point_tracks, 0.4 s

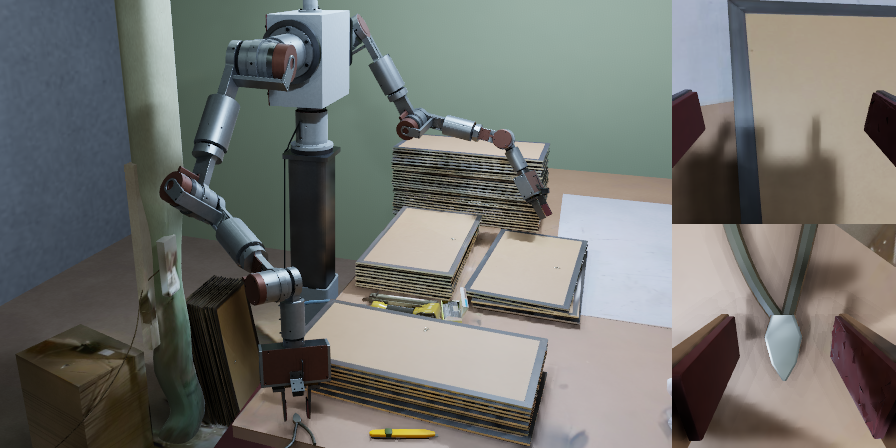R -86 414 1492, 3 98 18, -98 6 -17, 44. L 737 -36 2397, 44 89 -11, -51 14 -85, 83. Base. Camera 925, 0 -94 -34
0: (294.6, 360.9, 1.471)
1: (311.2, 411.0, 1.498)
2: (282.2, 414.2, 1.487)
10: (528.9, 183.7, 2.410)
11: (541.1, 215.8, 2.353)
12: (548.4, 212.0, 2.441)
base: (0.000, 0.000, 0.000)

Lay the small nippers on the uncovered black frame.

0: (294.9, 363.7, 1.473)
1: (301.6, 414.8, 1.496)
2: (292.6, 415.8, 1.492)
10: (528.9, 183.7, 2.411)
11: (541.1, 215.8, 2.353)
12: (548.3, 211.9, 2.442)
